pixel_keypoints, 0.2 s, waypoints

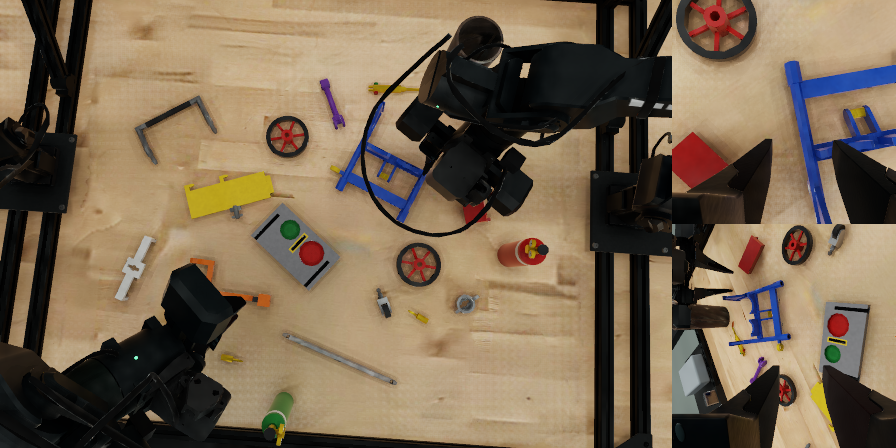R -113 93 513, 57 -31 76, -45 66 61, 23. L 144 -66 673, -29 35 89, -77 -64 -1, 31. Camera 756, 0 -12 -99

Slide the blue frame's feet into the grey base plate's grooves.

R282737473394624469385653468 L637370508584418513610446511
